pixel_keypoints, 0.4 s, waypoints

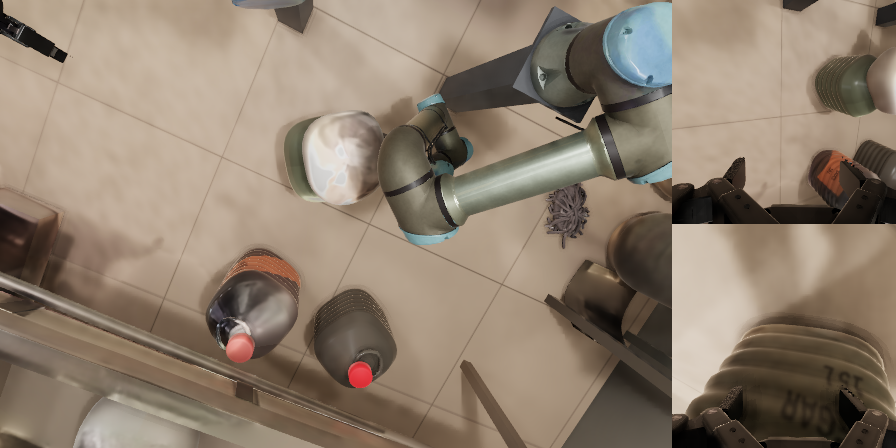R 108 -237 1371, -61 -32 73, 11 87 47, 87. L -563 -341 813, 25 12 96, 84 46 -28, 87. Camera 1531, 5 22 -97

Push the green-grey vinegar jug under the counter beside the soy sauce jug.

R556404498529367498532418500 L153186500235257499198228501
